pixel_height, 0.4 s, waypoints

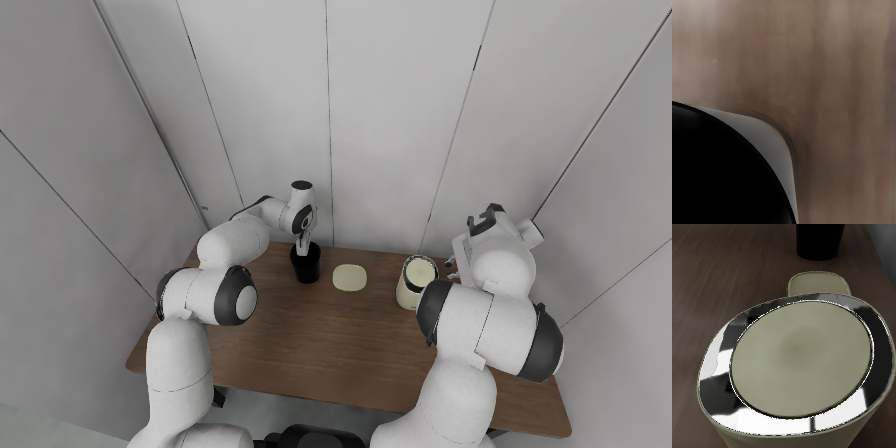R 372 839 575, -64 77 5, 8 1 100, 31. L -124 899 745, -2 100 -5, 10 5 99, 53. Camera 1019, -1 73 69, 100 1 0

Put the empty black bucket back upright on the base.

R450270180500500500499 L308243117500500498503
